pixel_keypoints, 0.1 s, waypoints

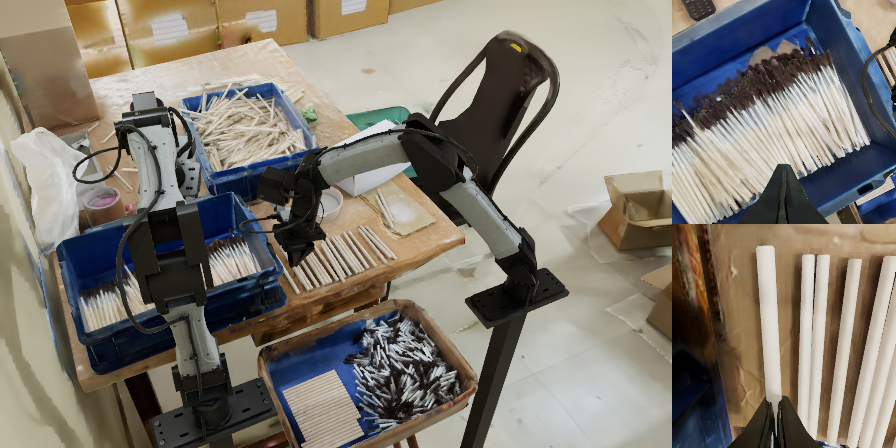R -95 83 1308, -21 79 58, 86 -13 49, 5. L -292 -44 1112, 0 41 91, 100 0 -1, 0. Camera 981, 0 -74 -67

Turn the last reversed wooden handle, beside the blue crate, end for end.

R465499506452563508459560506 L330419500352466500341466500
